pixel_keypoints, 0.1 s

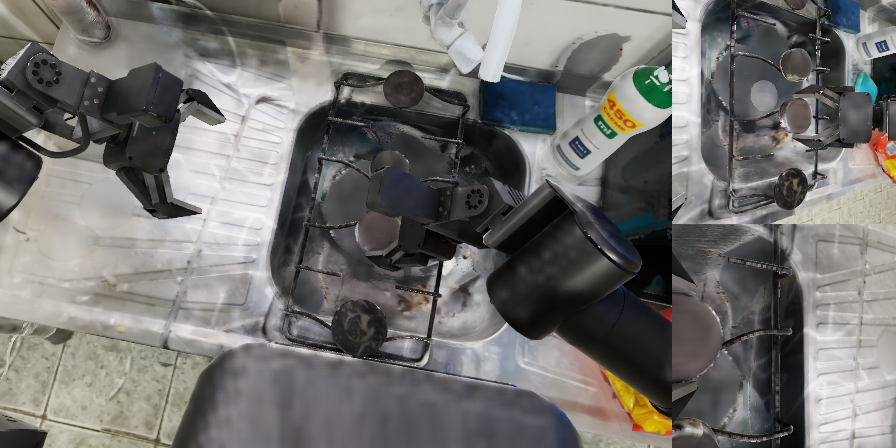R 62 10 721, -56 9 82, 19 -95 23, 65. L -142 -64 617, 66 29 70, -18 96 -23, 107. Camera 881, 0 -24 -97

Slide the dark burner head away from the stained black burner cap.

R606499500540549502548473498 L288360501370496502393353500
